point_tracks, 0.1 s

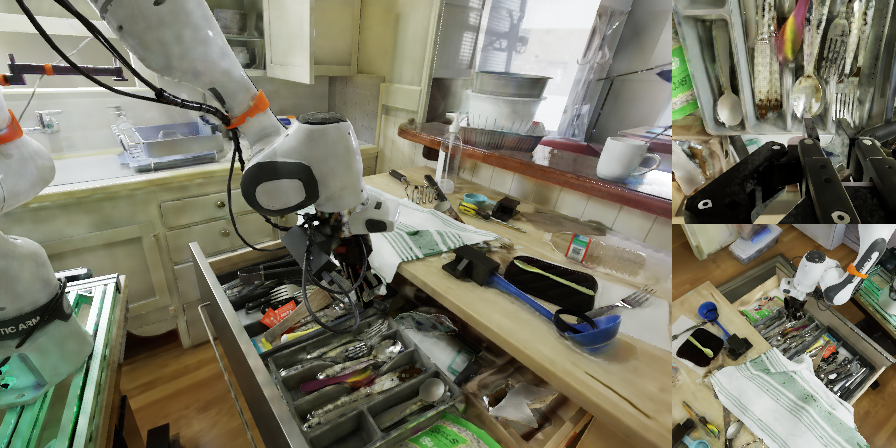R 54 141 625, 22 83 51, -44 -38 81, 20. Camera 417, 4 -89 -45
0: (352.1, 248.0, 0.564)
1: (369.8, 304.5, 0.609)
2: (359.1, 292.5, 0.641)

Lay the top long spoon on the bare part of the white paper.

0: (354.8, 268.7, 0.585)
1: (369.3, 321.7, 0.631)
2: (359.4, 309.0, 0.663)
